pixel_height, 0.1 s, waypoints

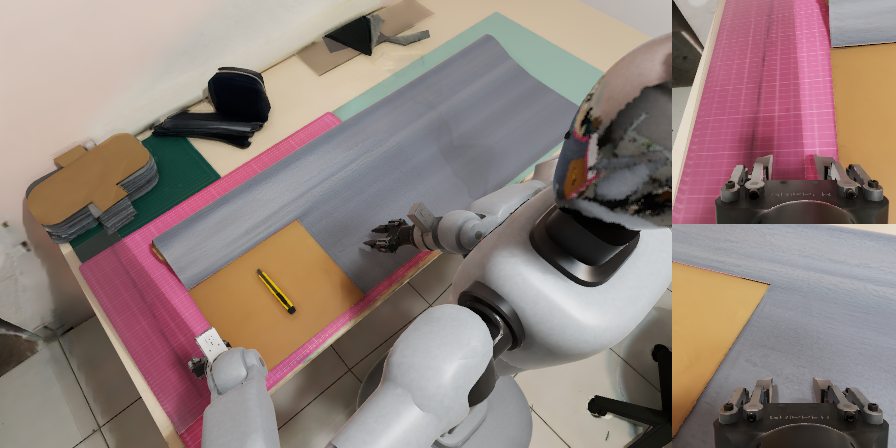R 93 994 556, -60 71 37, 52 0 86, 41. L -320 1023 255, -49 80 35, 73 16 66, 45. Camera 1053, 0 86 51, 100 0 0

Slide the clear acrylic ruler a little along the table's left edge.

R370237059500500500501 L204353024500500500502
